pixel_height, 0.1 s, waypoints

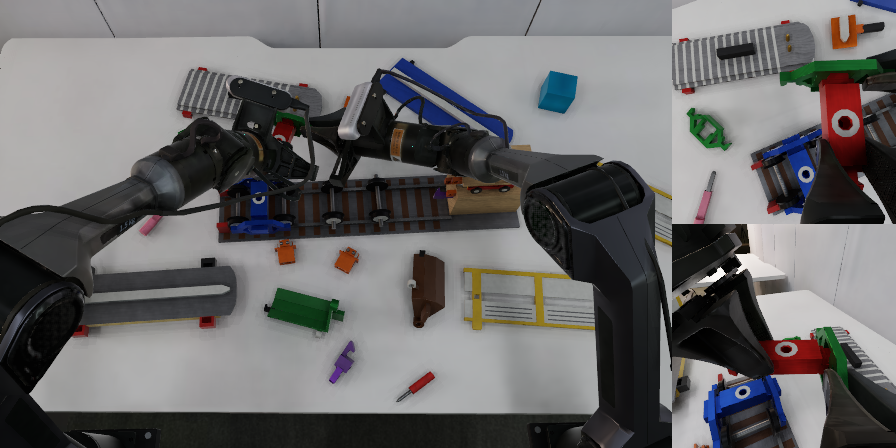R -41 703 448, -91 26 32, 33 -1 94, 8. L -97 697 397, 16 86 49, 94 1 -33, 26. Camera 845, -1 92 38, 100 1 0

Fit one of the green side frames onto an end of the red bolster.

R313131129501500500492 L273155148501501500474
